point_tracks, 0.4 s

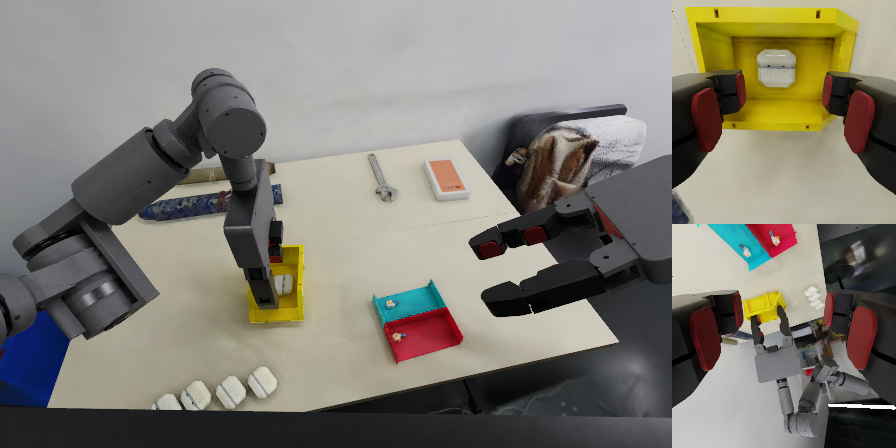R 250 79 528, -78 41 47, -18 58 -80, 106. L -149 128 749, 0 66 75, -1 75 -66, 106. Base. Camera 1439, -1 -67 -74
0: (569.8, 244.9, 0.471)
1: (481.0, 247.9, 0.578)
2: (495.9, 301.6, 0.478)
10: (263.3, 247.7, 0.658)
11: (268.2, 303.2, 0.707)
12: (276.0, 256.5, 0.790)
base: (0.000, 0.000, 0.000)

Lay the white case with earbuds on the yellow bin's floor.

0: (569.9, 244.9, 0.471)
1: (481.1, 247.9, 0.578)
2: (495.9, 301.5, 0.478)
10: (264.7, 246.6, 0.657)
11: (269.6, 302.8, 0.704)
12: (277.8, 256.5, 0.789)
